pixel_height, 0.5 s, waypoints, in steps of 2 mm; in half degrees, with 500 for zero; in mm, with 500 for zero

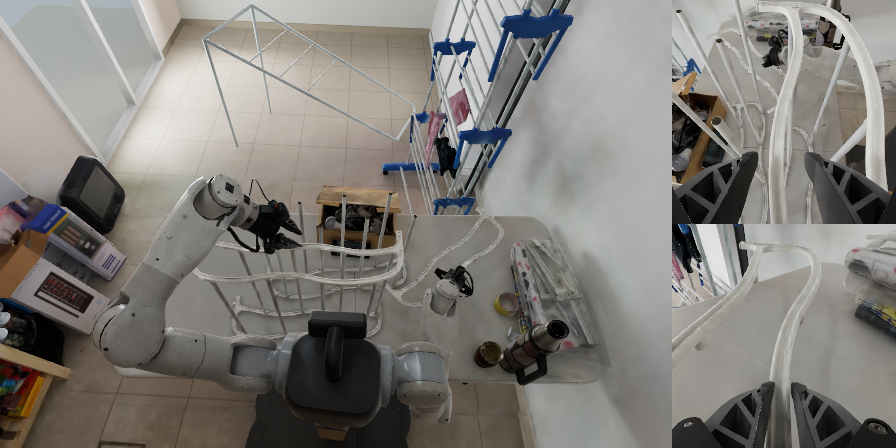R 487 1258 623, 51 55 66, 79 1 -62, 15. L -94 819 506, 66 75 3, 3 2 -100, 35. Camera 1379, 1 83 56, 100 -1 0

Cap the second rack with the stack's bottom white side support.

R476240144509463446485 L296239280500500500501
